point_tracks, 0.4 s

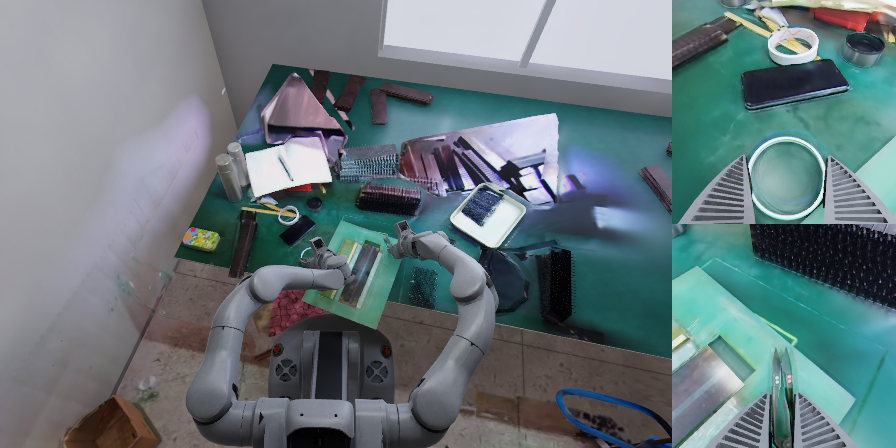R 228 98 1615, -18 9 98, 93 -30 20, 21. L -99 125 1601, -34 -6 94, 86 -43 28, 78. Camera 1420, 0 -56 -83
0: (402.7, 247.2, 1.497)
1: (388.0, 249.9, 1.611)
2: (397.2, 246.8, 1.619)
10: (320.3, 259.7, 1.488)
11: (321.8, 249.8, 1.615)
12: (300.4, 260.9, 1.587)

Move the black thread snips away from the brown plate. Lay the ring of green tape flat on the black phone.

0: (398.1, 243.5, 1.470)
1: (385.4, 245.7, 1.586)
2: (392.5, 243.7, 1.591)
10: (316.9, 253.8, 1.471)
11: (319.9, 244.7, 1.596)
12: (299.5, 253.1, 1.576)
